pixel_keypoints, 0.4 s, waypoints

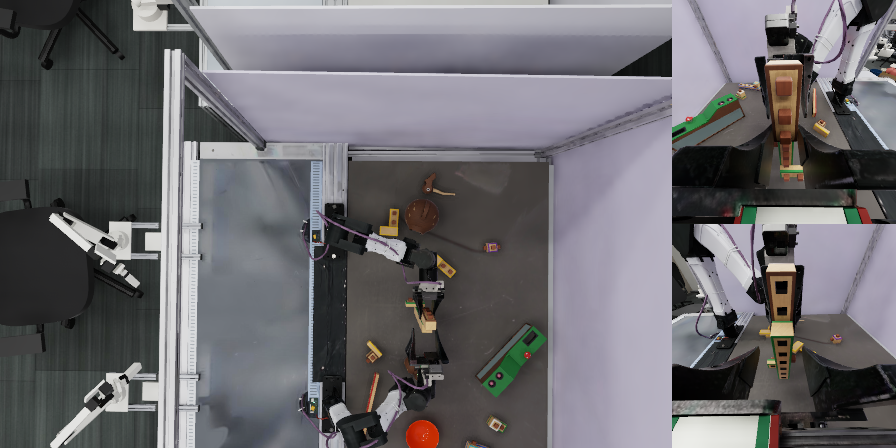R 280 342 1766, -1 -99 -15, 100 -1 0, 68. L 282 284 1752, -1 99 -10, -100 -1 1, 31. Camera 2009, -3 -2 -100

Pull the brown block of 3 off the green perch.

R589710495578656494603656494 L590578500587636500593636500
